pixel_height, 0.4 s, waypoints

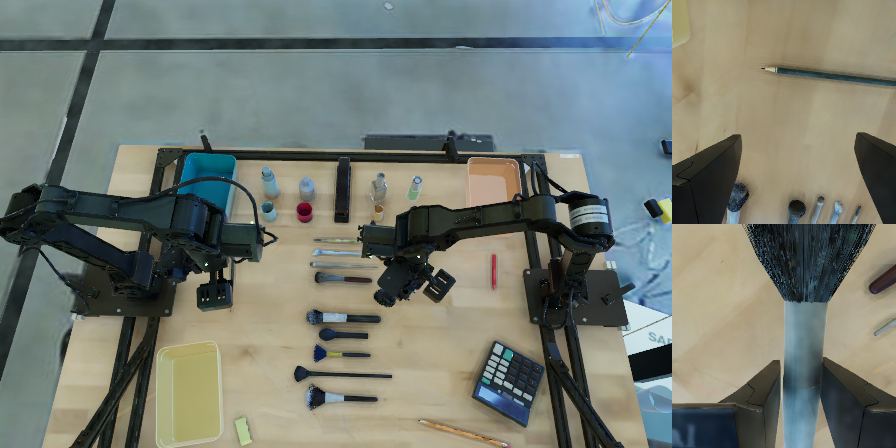R 149 968 320, 0 100 0, -76 0 65, 19. L -226 880 296, 0 100 0, -15 0 99, 60. Camera 1046, 0 91 41, 100 0 0

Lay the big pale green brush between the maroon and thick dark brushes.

R368281070499555499481 L223272167500500500499
